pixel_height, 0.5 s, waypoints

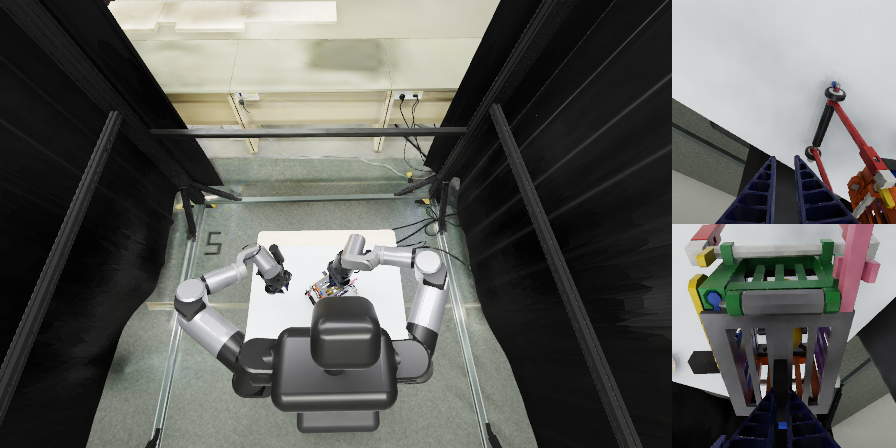R -10 1187 254, -23 96 -16, 55 0 -83, 10. L -223 1226 233, 10 98 -17, 72 5 69, 17. Camera 1440, 1 91 42, 100 -1 0

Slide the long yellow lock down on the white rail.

R332284253500500500490 L297282239493491488488
